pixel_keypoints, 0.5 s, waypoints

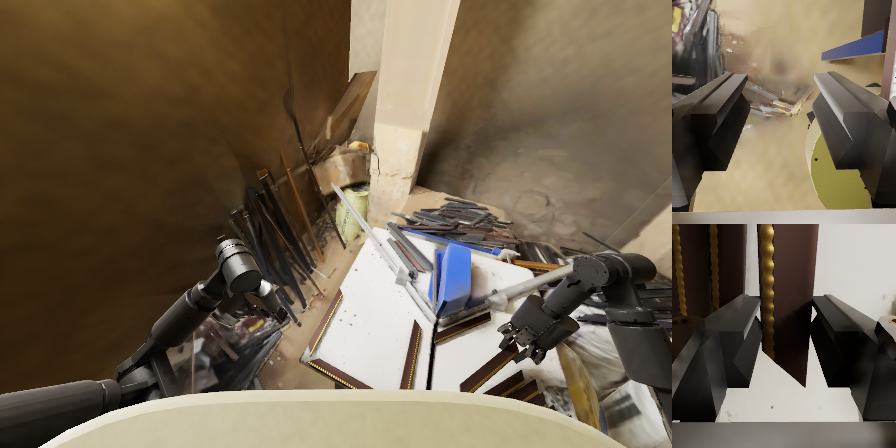R 505 366 628, 0 81 59, -48 -52 71, 28. L -197 295 698, 6 70 71, 91 26 -33, 37. Base. Camera 840, 1 -80 -60

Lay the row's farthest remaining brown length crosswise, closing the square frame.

R620622630604666607598649598 L428612500447644498431631502 B500500499
